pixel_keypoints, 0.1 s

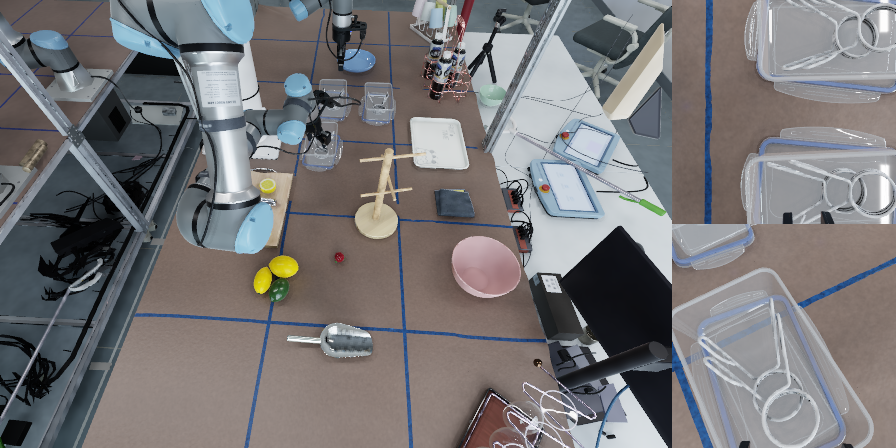R -69 -309 1292, 14 31 94, 82 49 -28, 63. L 21 -681 1487, -1 59 81, -6 80 -59, 22. Camera 1002, 1 -57 -82

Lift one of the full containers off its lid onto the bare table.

R477346493479371489487384492 L498250466498294471497288466
